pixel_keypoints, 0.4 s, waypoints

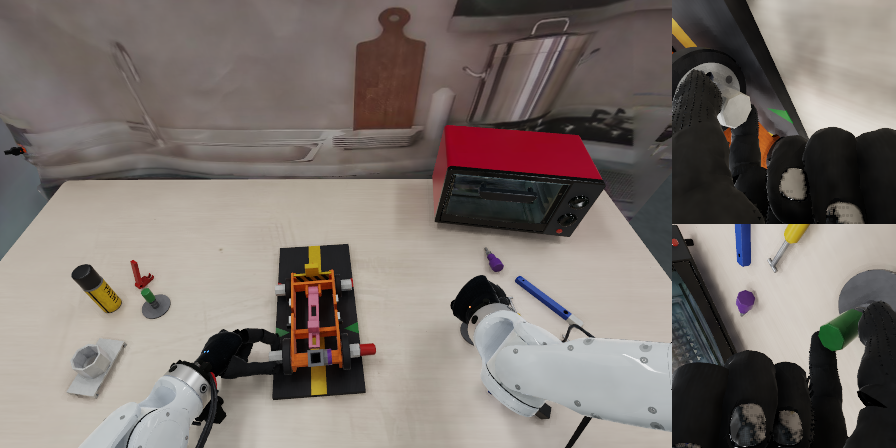R 282 189 705, 27 65 71, 3 73 -68, 25, tips -5 -136 193, 2 -173 187, -4 -127 90, 6 -125 86, 10 -127 69. L -112 245 669, 88 33 33, -11 -53 84, 17, tips -18 144 188, -17 165 178, -11 134 94, -1 132 79, 10 126 67. Camera 699, -2 -68 -73

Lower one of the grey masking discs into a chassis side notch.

R643598502641638490644652514t507494497i504508495m500500500l500500500 L376675500441690490440703511t499501500i499501501m500500500
